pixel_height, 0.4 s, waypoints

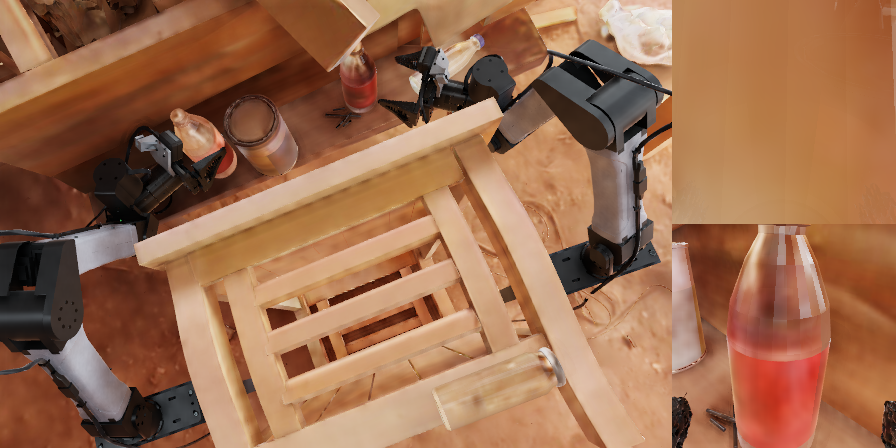R 39 809 489, -93 7 35, 35 -2 94, 94. L -318 805 375, 67 15 72, 74 -7 -67, 74. Camera 890, -9 97 25, 100 9 0

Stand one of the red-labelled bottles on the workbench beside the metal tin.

R393082081502501501500 L207144080498498502483
